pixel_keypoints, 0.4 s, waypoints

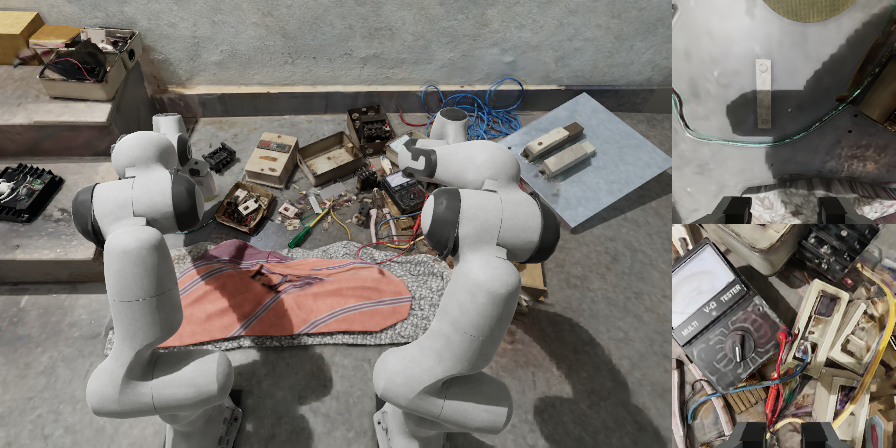R 295 -114 1255, 0 57 82, 98 17 -12, 17. L -473 -58 1274, -2 86 51, 100 -1 5, 36. Camera 1141, 3 -56 -83

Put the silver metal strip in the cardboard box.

R617421455598459459614464459 L344419556360471547340473547
